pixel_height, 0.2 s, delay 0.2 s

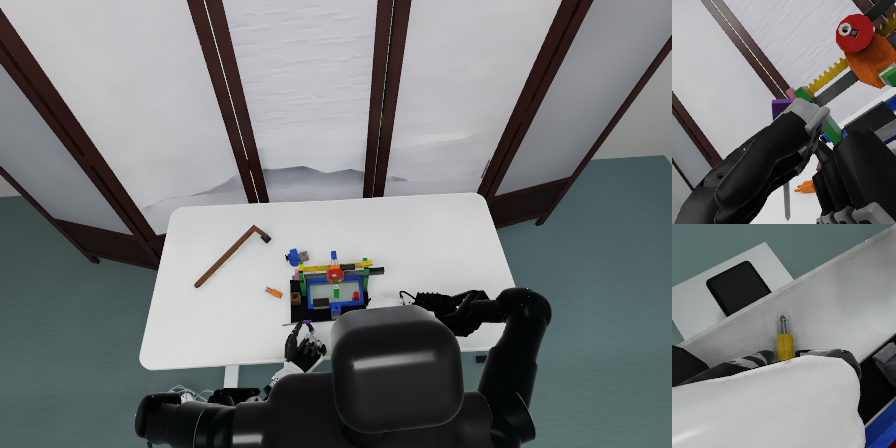R 81 1161 415, -36 82 -44, -85 -11 51, 19, tips -18 142 184, -14 178 188, -25 143 149, -46 148 144, -68 151 138. L -100 1073 411, -15 -38 91, 70 61 37, 15, tips 45 122 189, 45 178 194, 49 130 149, 69 134 140, 89 138 129. Camera 1182, -1 82 57, 100 1 0

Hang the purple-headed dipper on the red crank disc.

R361319072493510519507t500501500i500500500 L303322109500500500485t500499500i500500500m500500500
